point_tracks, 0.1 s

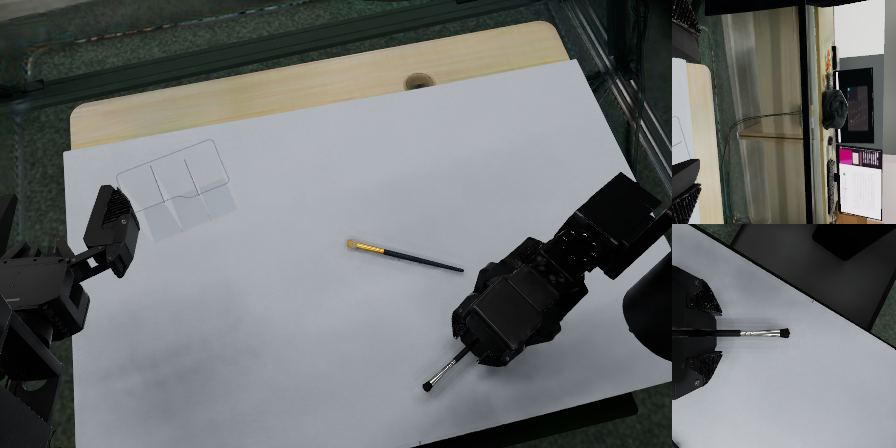R 165 140 675, -26 58 77, -65 -69 31, 6. L -272 -39 563, -11 -76 64, 99 -10 5, 82. Camera 718, 0 -41 -91
0: (527.6, 292.4, 0.582)
1: (483.1, 350.3, 0.671)
2: (467.2, 333.7, 0.679)
10: (32.3, 285.3, 0.485)
11: (113.7, 180.3, 0.565)
12: (8.4, 189.9, 0.560)

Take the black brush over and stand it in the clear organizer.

0: (528.5, 274.3, 0.567)
1: (472.3, 334.8, 0.652)
2: (460.7, 320.9, 0.659)
10: (39.8, 291.0, 0.484)
11: (111.4, 187.5, 0.560)
12: (49.3, 190.1, 0.562)
